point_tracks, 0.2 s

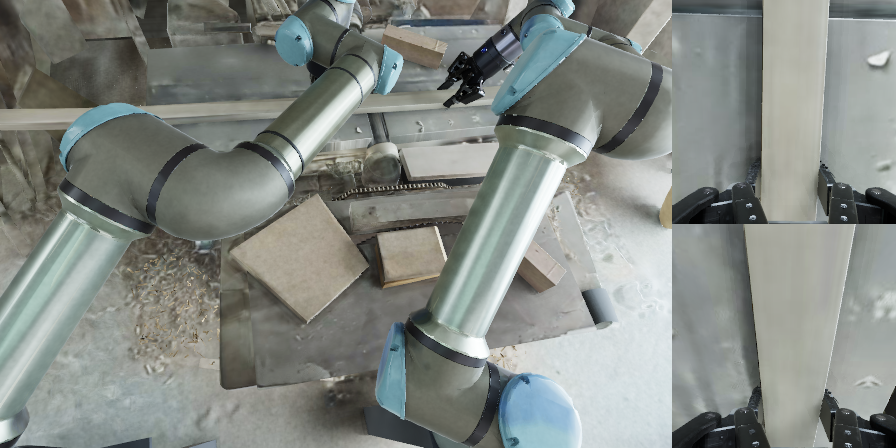R 289 -338 1060, -58 43 69, 16 90 -42, 48. L -50 -302 1007, -16 44 88, 17 89 -41, 48. Camera 799, 10 -43 -90
0: (483.6, 64.2, 0.977)
1: (442.1, 86.3, 1.075)
2: (449.2, 106.0, 1.046)
10: (322.6, 65.6, 0.901)
11: (318.3, 113.9, 0.992)
12: (314.2, 93.1, 1.021)

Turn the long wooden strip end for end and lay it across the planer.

0: (483.6, 64.5, 0.978)
1: (444.2, 92.2, 1.068)
2: (447.1, 100.4, 1.056)
10: (323.1, 66.9, 0.903)
11: (317.6, 108.7, 1.003)
12: (315.9, 100.3, 1.014)
